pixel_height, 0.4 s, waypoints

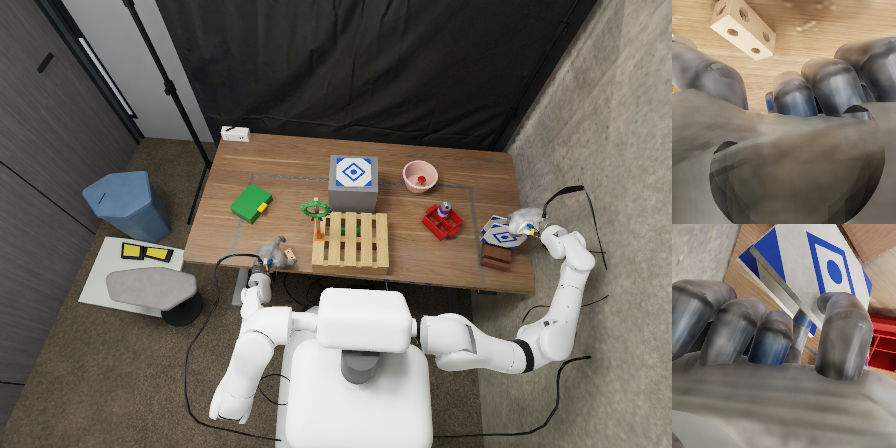R 670 1199 629, -1 100 -1, -28 -1 -96, 4, tips -42 -162 214, -44 -188 216, -19 -163 136, 2 -167 131, 22 -172 125. L -191 1319 584, 44 86 26, -51 0 86, 85, tips -52 118 215, -56 222 216, -11 152 137, 10 155 132, 31 158 127. Camera 1379, 0 88 48, 100 -1 0

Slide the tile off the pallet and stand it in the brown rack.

R512231178501500499496i500500500 L287253060500500500502t500500500i500499500
